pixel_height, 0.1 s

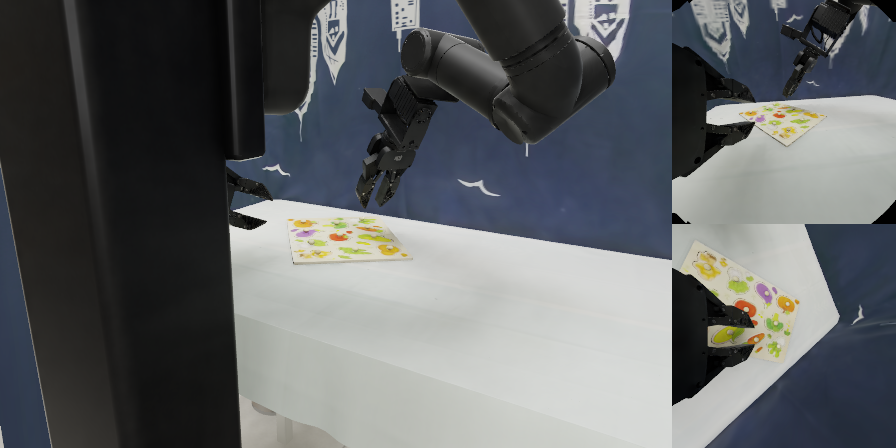R 81 241 1027, -24 84 48, 91 1 42, 33. L -135 227 889, 63 39 67, -27 92 -28, 39. Camera 321, 0 28 96, 100 -1 0

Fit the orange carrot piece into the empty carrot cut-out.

R382183119501500500523 L262209094500500500501
